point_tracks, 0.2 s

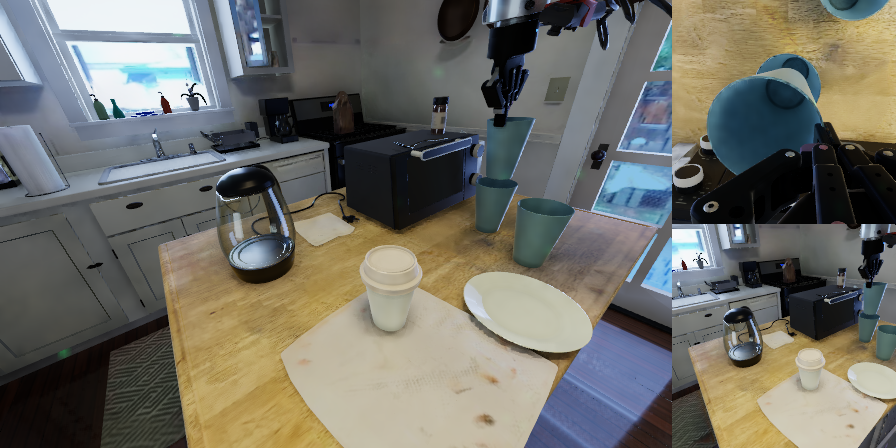R 339 -214 534, 19 83 52, -80 44 -41, 2. Camera 353, -7 -88 -46
0: (510.3, 51.6, 0.471)
1: (503.3, 118.8, 0.538)
2: (497.7, 121.7, 0.529)

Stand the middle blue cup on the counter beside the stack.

0: (516.4, 50.3, 0.468)
1: (508.2, 118.1, 0.536)
2: (503.1, 120.8, 0.527)
